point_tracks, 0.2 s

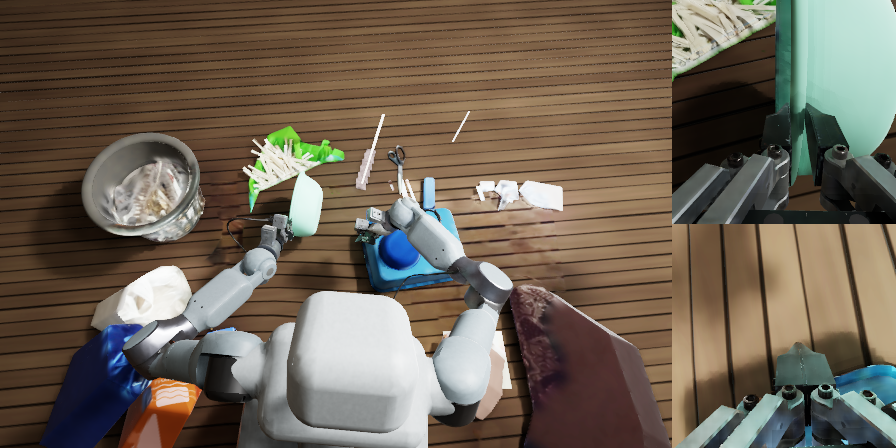R 81 69 1424, -48 36 80, 10 -89 45, 0. L -171 -16 1351, 19 -47 86, 97 20 -11, 10. Camera 1502, 1 -37 -93
0: (374.0, 231.2, 1.328)
1: (356.5, 244.0, 1.420)
2: (356.9, 239.3, 1.429)
10: (278.9, 235.8, 1.247)
11: (293.5, 220.4, 1.349)
12: (285.7, 218.8, 1.352)

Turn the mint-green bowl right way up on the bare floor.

0: (374.0, 231.1, 1.328)
1: (356.5, 244.0, 1.420)
2: (356.9, 239.3, 1.429)
10: (279.1, 235.7, 1.248)
11: (292.2, 221.2, 1.352)
12: (287.5, 218.4, 1.351)
